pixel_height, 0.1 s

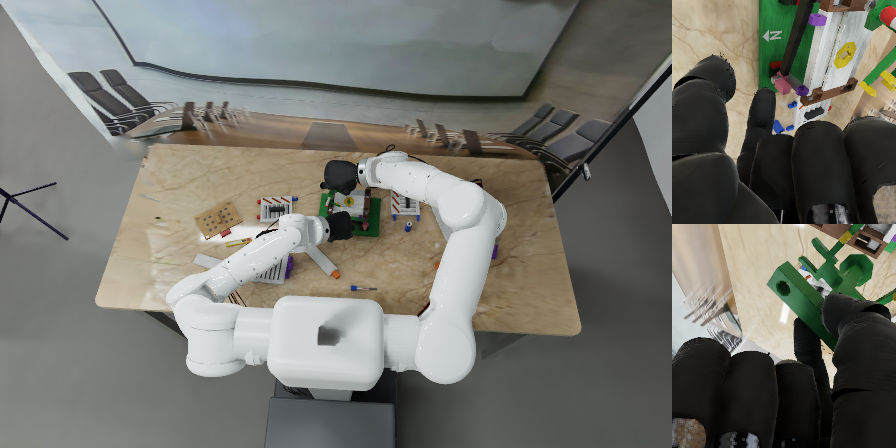R -17 1073 702, -21 98 -6, 90 17 -40, 14, tips 13 -134 184, 13 -157 185, -3 -130 114, 11 -124 105, 25 -126 96. L -7 1154 572, -10 99 9, 82 3 57, 24, tips -14 140 200, -13 162 187, -25 138 99, -4 131 97, 12 130 94. Camera 1308, -1 88 47, 100 1 0

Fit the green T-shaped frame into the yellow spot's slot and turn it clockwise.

R341184234504487489486t500500500i500500500l500500500 L338236155500500500502t501501500i500499500
